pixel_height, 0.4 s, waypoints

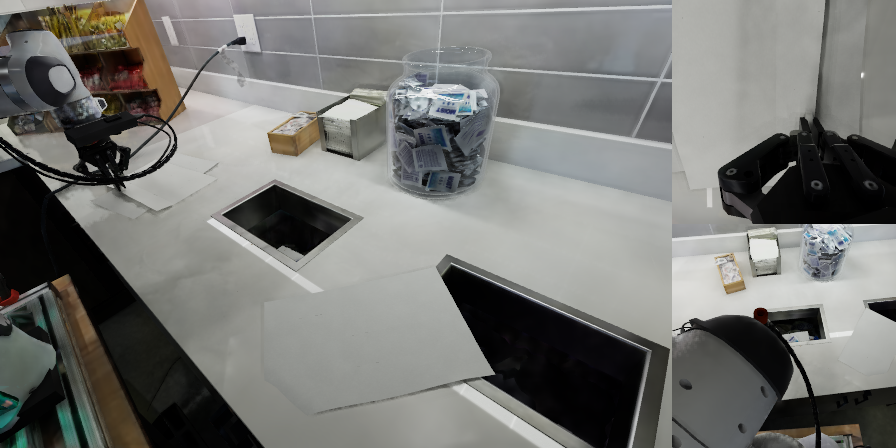R -601 376 728, 0 100 0, -58 0 -81, 9. Camera 404, -6 61 79, 99 11 0

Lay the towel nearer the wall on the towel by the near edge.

R119185027500500500495
